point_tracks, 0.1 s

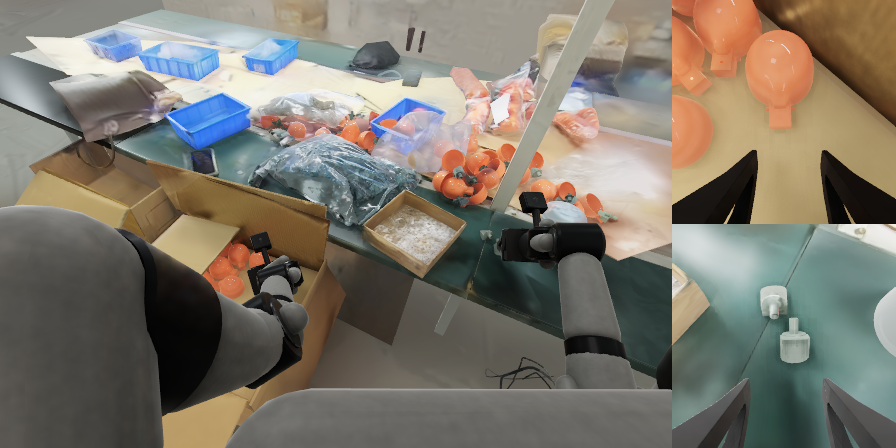R 399 50 757, 3 8 100, 100 5 -3, 46. L -180 135 889, -27 9 96, 92 -28 28, 40. Base. Camera 650, 0 -69 -72
0: (541.6, 245.3, 0.638)
1: (496.2, 245.4, 0.759)
2: (525.4, 246.8, 0.756)
10: (272.5, 277.4, 0.774)
11: (279.5, 271.0, 0.897)
12: (257.7, 278.2, 0.880)
base: (0.000, 0.000, 0.000)

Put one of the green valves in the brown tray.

0: (541.5, 247.5, 0.643)
1: (496.0, 247.3, 0.763)
2: (525.2, 248.5, 0.762)
10: (273.1, 275.7, 0.774)
11: (280.0, 269.2, 0.897)
12: (258.4, 276.3, 0.881)
base: (0.000, 0.000, 0.001)
